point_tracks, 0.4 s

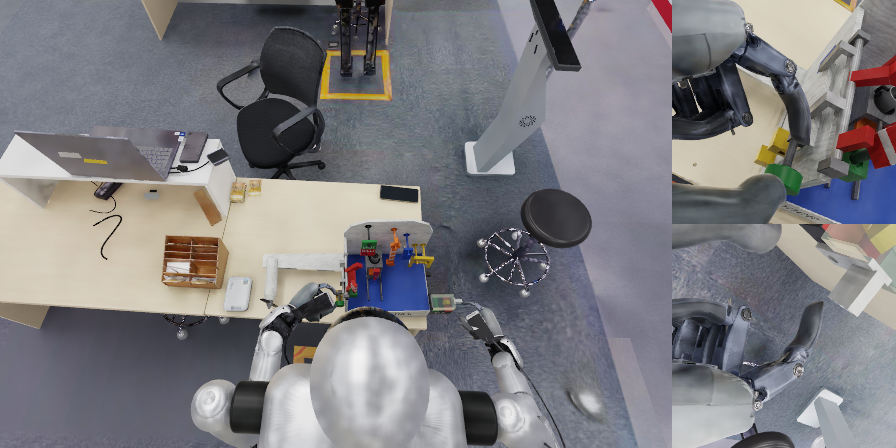R 431 300 1249, -74 1 67, 33 -86 38, 42, tips 48 117 110, 43 170 117, 15 109 55, -1 115 59, -24 114 57. L -7 225 1094, 84 30 46, -8 89 -44, 27, tips 41 -121 91, 44 -145 128, 17 -105 64, 1 -110 63, -23 -110 63. Camera 1316, -1 -47 -88
0: (499.3, 317.8, 1.168)
1: (460.8, 321.0, 1.237)
2: (464.5, 303.5, 1.261)
3: (0.048, 0.117, 0.110)
4: (0.043, 0.170, 0.117)
5: (0.015, 0.109, 0.055)
6: (-0.001, 0.115, 0.059)
7: (-0.024, 0.114, 0.057)
10: (298.2, 290.8, 1.038)
11: (333.1, 307.4, 1.083)
12: (334.4, 291.9, 1.104)
13: (0.041, -0.121, 0.091)
14: (0.044, -0.145, 0.128)
15: (0.017, -0.105, 0.064)
16: (0.001, -0.110, 0.063)
17: (-0.023, -0.110, 0.063)

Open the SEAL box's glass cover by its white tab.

0: (500.8, 313.4, 1.121)
1: (461.3, 318.7, 1.191)
2: (464.9, 299.1, 1.216)
3: (0.048, 0.118, 0.110)
4: (0.043, 0.169, 0.117)
10: (298.2, 290.8, 1.038)
11: (333.0, 307.9, 1.083)
12: (334.3, 291.3, 1.105)
13: (0.041, -0.121, 0.090)
14: (0.044, -0.144, 0.128)
